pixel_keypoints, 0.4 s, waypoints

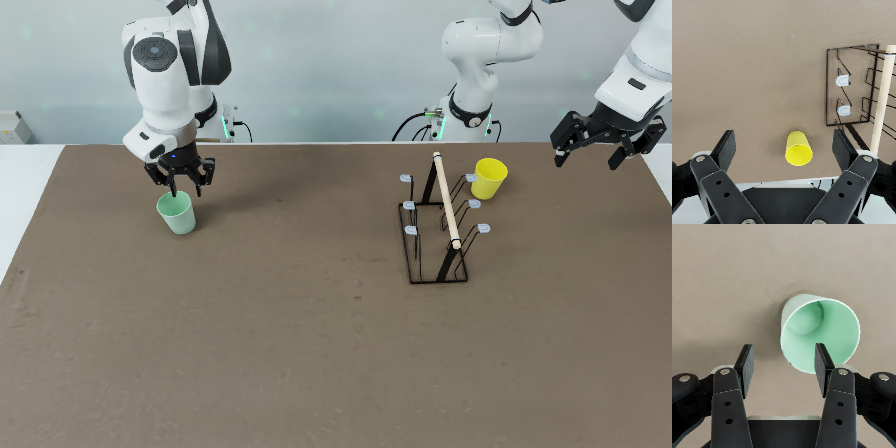R -332 -73 984, -12 60 79, -99 1 -15, 50. L 418 -100 747, -2 55 84, -100 -6 2, 88. Camera 880, 1 -59 -81

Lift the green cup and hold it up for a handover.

R347422545372475541338475540
